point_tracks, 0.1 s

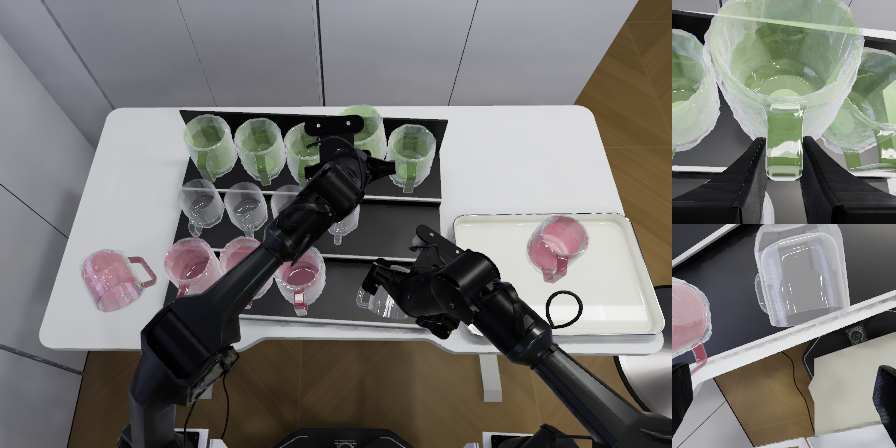R 99 124 730, -24 26 94, 84 55 6, 99. L 34 -109 794, 17 -31 93, 98 -4 -19, 18. Camera 881, -2 -46 -89
0: (430.5, 292.3, 0.618)
1: (367.3, 281.7, 0.727)
2: (428.9, 321.6, 0.734)
10: (345.2, 175.5, 0.682)
11: (366.7, 160.2, 0.790)
12: (345.1, 161.5, 0.798)

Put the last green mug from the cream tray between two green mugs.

0: (415.0, 299.4, 0.629)
1: (362.4, 287.4, 0.746)
2: (428.0, 320.5, 0.745)
10: (351.2, 179.1, 0.715)
11: (360.9, 165.6, 0.828)
12: (349.8, 165.6, 0.830)
